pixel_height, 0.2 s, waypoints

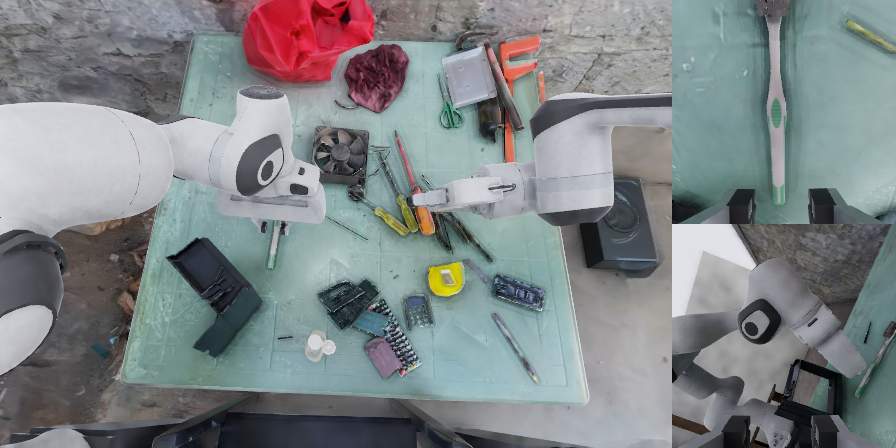R 130 648 309, -99 4 -11, -1 93 36, 35. L -122 804 324, -3 90 -43, 99 -2 -11, 29. Camera 860, 0 92 38, 100 0 0

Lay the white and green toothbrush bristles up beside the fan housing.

R417201212500500500501 L269209112498500502502
